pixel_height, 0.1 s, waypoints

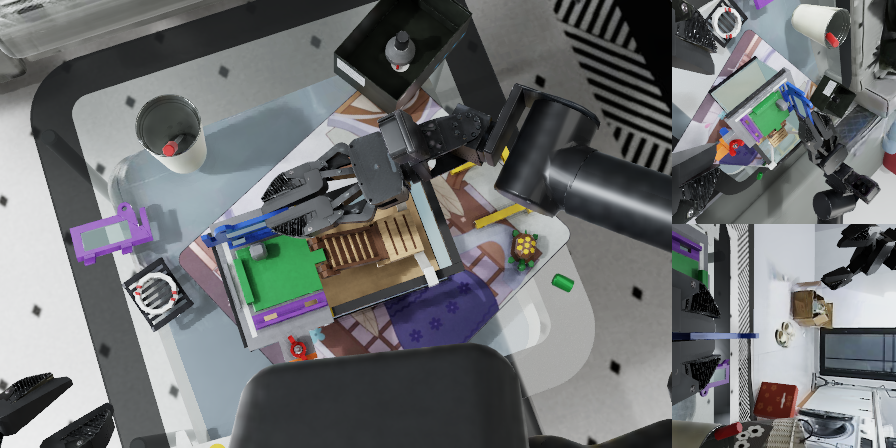R -73 980 225, -91 25 -32, -33 0 94, 6. L -264 908 11, 62 52 58, 78 -49 -39, 62. Camera 1174, 0 98 21, 100 0 0

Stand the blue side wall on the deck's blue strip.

R275216184500500500494 L087396265500500500499
